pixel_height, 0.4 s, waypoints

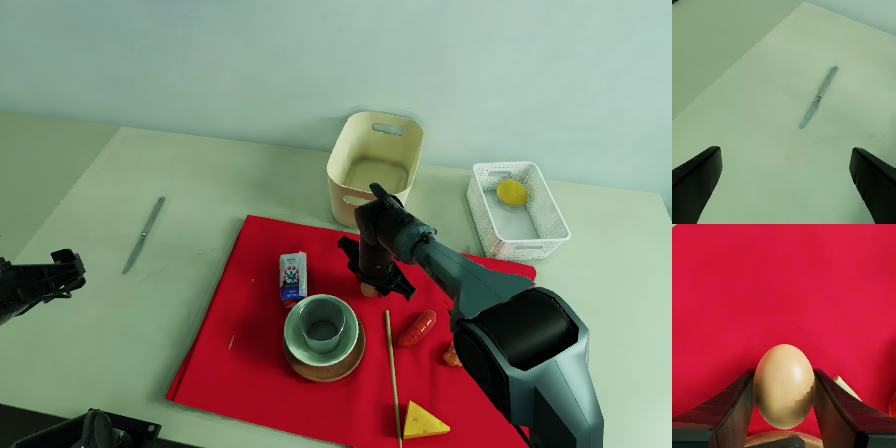R 72 653 345, 3 100 4, 73 0 -68, 41. L -427 476 266, -29 67 68, 92 -1 39, 99. Camera 694, 0 80 60, 100 0 0

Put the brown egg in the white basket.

R443233113522531518496 L036274218500500500501
